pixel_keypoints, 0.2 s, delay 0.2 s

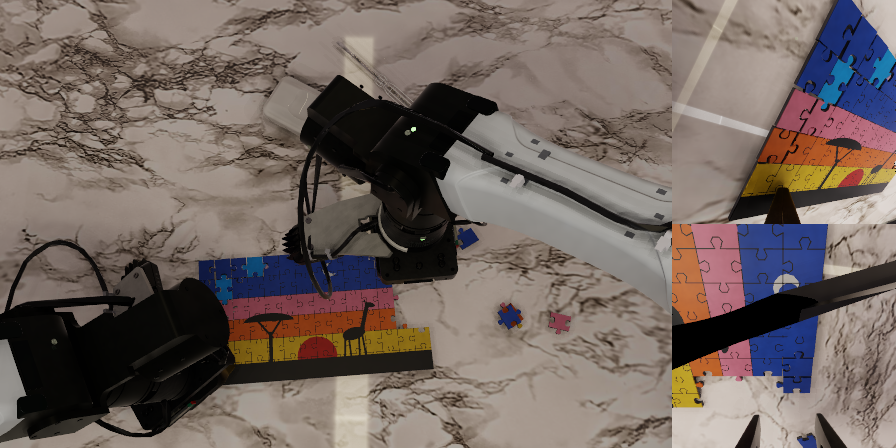R 67 27 857, 0 34 94, -9 -94 33, 33. L -105 129 844, 42 10 90, 73 -63 -27, 0. Camera 859, 2 -32 -95

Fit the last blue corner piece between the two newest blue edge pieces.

R578469492569574495563494494 L307715505390702506375721505
